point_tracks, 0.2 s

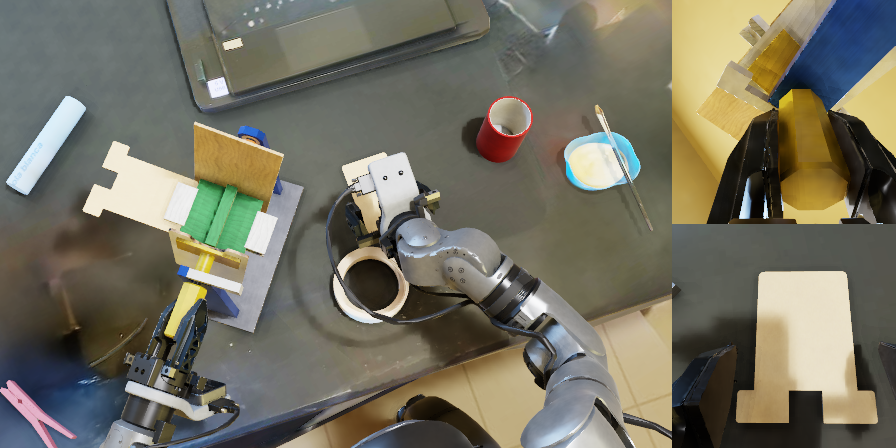R 60 -35 1008, -25 -41 88, 94 -33 11, 79. L -157 89 818, 31 -91 27, -78 -8 63, 26. Camera 979, 0 -30 -95
0: (411.6, 235.4, 0.903)
1: (346.3, 209.4, 1.003)
2: (416.2, 185.3, 1.014)
10: (147.0, 416.4, 0.785)
11: (175.7, 303.7, 0.833)
12: (203.9, 309.9, 0.804)

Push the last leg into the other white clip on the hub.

0: (410.3, 235.6, 0.914)
1: (346.0, 209.4, 1.014)
2: (415.8, 185.2, 1.024)
10: (147.1, 416.0, 0.786)
11: (183.6, 305.1, 0.825)
12: (195.8, 307.8, 0.812)
